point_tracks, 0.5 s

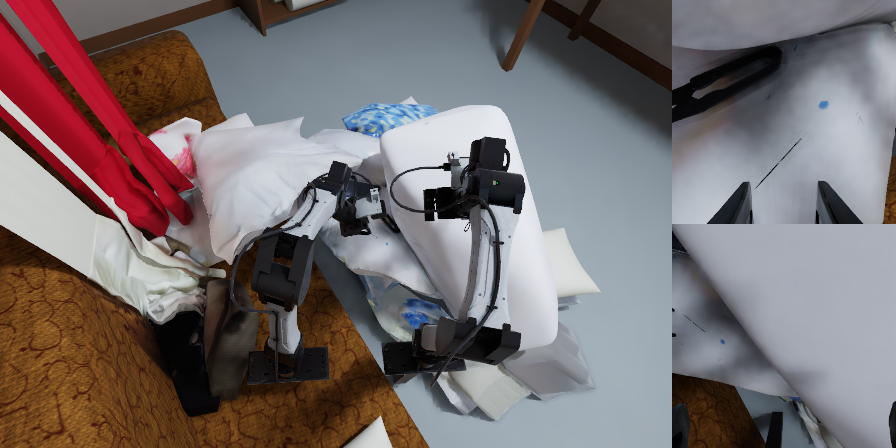R 257 -38 802, -2 7 100, 100 -4 3, 98. L 86 7 998, 59 35 73, 12 85 -51, 32. Camera 975, -1 -50 -87
0: (469.8, 200.3, 0.683)
1: (422.9, 208.5, 0.801)
2: (474.0, 206.7, 0.804)
10: (341.6, 210.7, 0.911)
11: (367.7, 234.5, 0.985)
12: (364.7, 218.8, 1.011)

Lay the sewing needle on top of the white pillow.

10: (343.5, 207.4, 0.909)
11: (366.0, 234.6, 0.984)
12: (365.3, 218.9, 1.010)
